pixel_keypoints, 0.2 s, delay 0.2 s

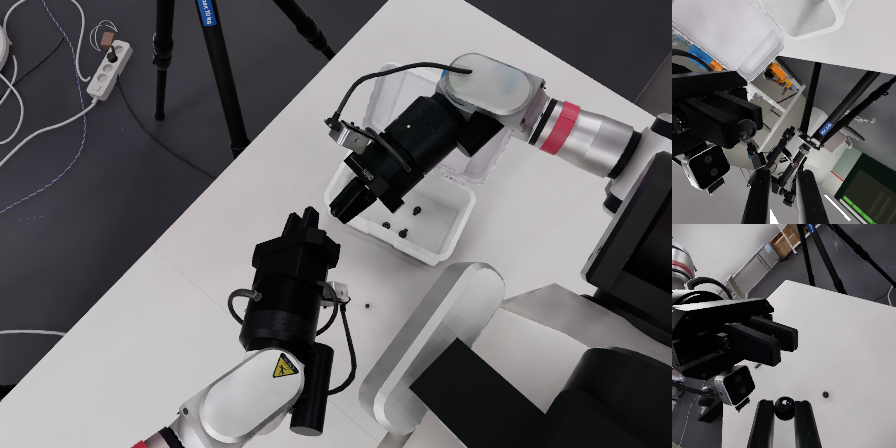R 10 -19 708, -73 67 10, -34 -49 80, 14. L -47 -6 681, 13 -79 60, -80 27 53, 17. Camera 940, 0 -31 -95

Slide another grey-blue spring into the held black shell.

R569395500509485508505476492 L449606502453500504476486500
